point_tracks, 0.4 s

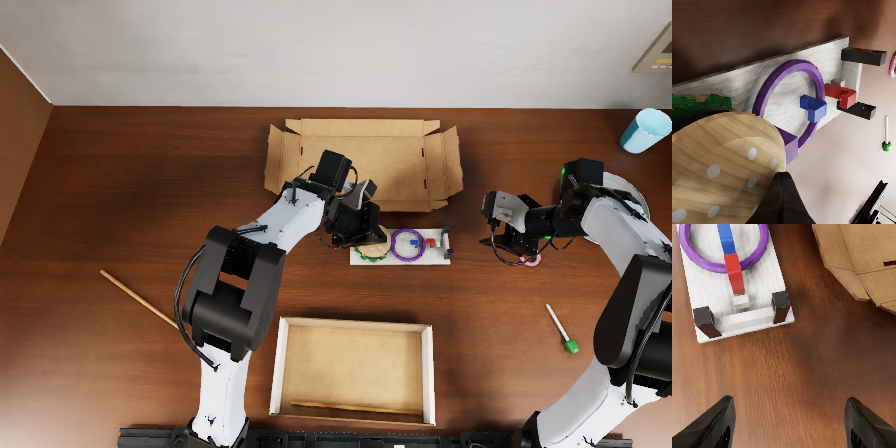R 304 10 867, -57 10 81, 27 -92 30, 55. L 92 28 879, 73 34 59, 68 -28 -68, 0. Camera 868, -1 -42 -91
0: (546.6, 223.3, 0.769)
1: (485.4, 246.6, 0.856)
2: (491.5, 212.2, 0.878)
10: (338.6, 217.2, 0.808)
11: (385.4, 236.6, 0.873)
12: (378.0, 239.1, 0.886)

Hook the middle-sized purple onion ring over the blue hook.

0: (564.4, 244.0, 0.769)
1: (496.1, 249.7, 0.859)
2: (516.7, 219.1, 0.881)
10: (335.0, 218.3, 0.815)
11: (379.9, 237.1, 0.884)
12: (372.4, 239.7, 0.897)
